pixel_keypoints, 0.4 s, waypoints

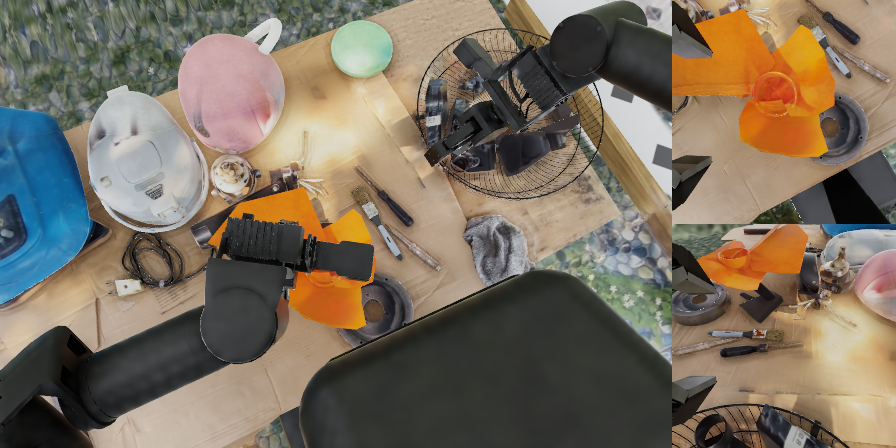R 191 -123 854, -57 46 68, 64 -27 72, 79. L -79 69 749, 0 23 97, -12 97 -22, 90. Camera 965, 0 -23 -97

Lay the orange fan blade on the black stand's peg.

done
